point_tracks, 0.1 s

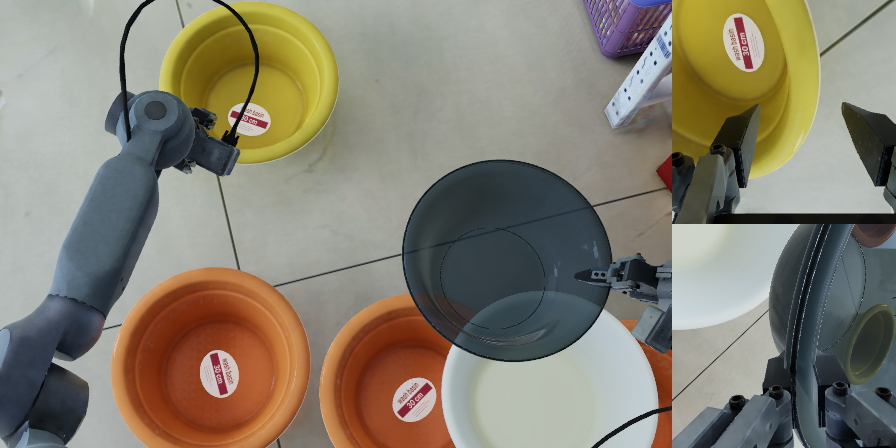R 315 69 1119, -57 1 82, -77 -35 -53, 10. L -211 -128 1392, 5 -4 100, -44 90 5, 53. Camera 1440, 0 -31 -95
0: (667.4, 282.3, 1.020)
1: (591.6, 281.8, 1.127)
2: (577.0, 274.3, 1.111)
10: (186.2, 138.8, 1.273)
11: (192.7, 164.2, 1.394)
12: (212.5, 122.2, 1.390)

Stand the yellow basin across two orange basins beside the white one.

0: (667.5, 282.4, 1.020)
1: (589.3, 280.8, 1.124)
2: (579.5, 275.7, 1.114)
10: (189.6, 141.0, 1.302)
11: (195.4, 166.1, 1.424)
12: (215.2, 124.1, 1.420)
